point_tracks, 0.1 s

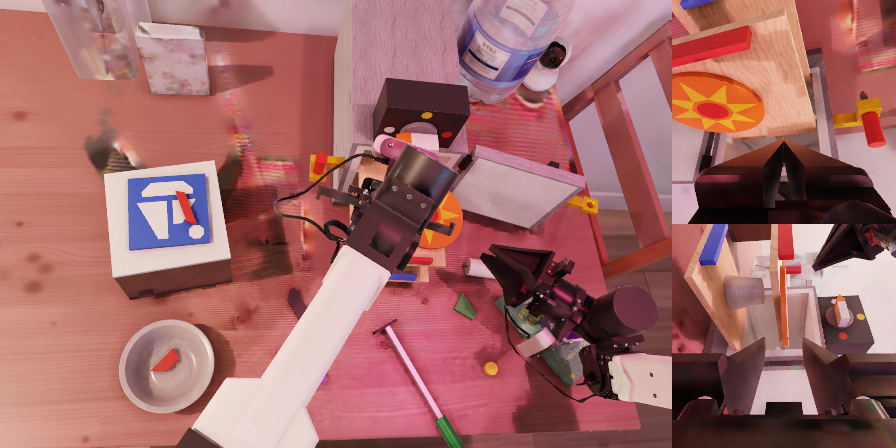R 228 44 791, -82 -55 12, 16 -43 -89, 31. L 63 -32 737, 4 -22 97, -95 -31 -3, 0. Camera 847, 15 -39 -91
0: (565.0, 301.8, 0.777)
1: (485.7, 261.1, 0.814)
2: (500.3, 247.6, 0.769)
10: (386.6, 219.5, 0.620)
11: (375.5, 198.1, 0.737)
12: (389.6, 202.6, 0.737)

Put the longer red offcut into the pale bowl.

0: (563.8, 299.8, 0.781)
1: (484.0, 261.2, 0.815)
2: (497.8, 249.1, 0.770)
10: (386.6, 219.7, 0.620)
11: (375.6, 198.3, 0.737)
12: (389.6, 202.9, 0.737)
